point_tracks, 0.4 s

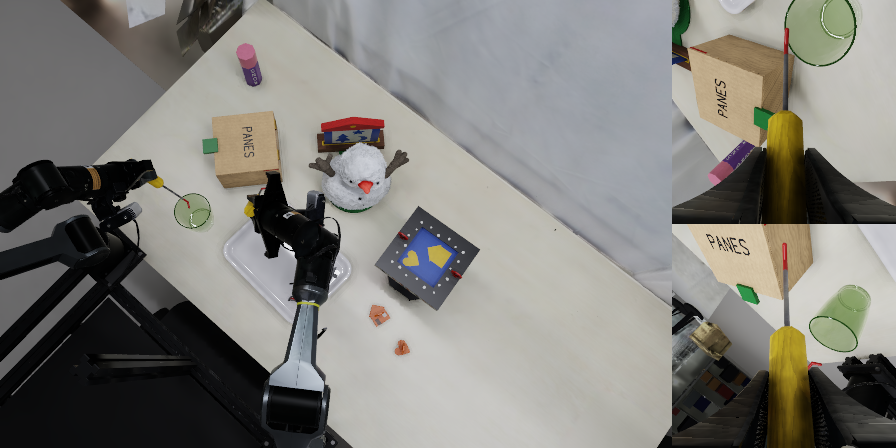R -157 -37 1065, -57 -31 76, -7 94 33, 22. L -376 -92 1077, 40 -15 90, -86 28 43, 22. Camera 1273, 0 -24 -97
0: (286.3, 224.1, 0.974)
1: (255.5, 195.0, 1.058)
2: (255.1, 215.4, 1.072)
10: (96.3, 181.7, 0.968)
11: (137.6, 180.4, 1.086)
12: (152.7, 173.8, 1.068)

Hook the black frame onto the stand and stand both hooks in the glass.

0: (280.5, 219.2, 0.982)
1: (248.9, 195.7, 1.068)
2: (248.2, 205.5, 1.074)
10: (93.8, 183.0, 0.976)
11: (137.5, 179.6, 1.089)
12: (145.0, 176.9, 1.081)
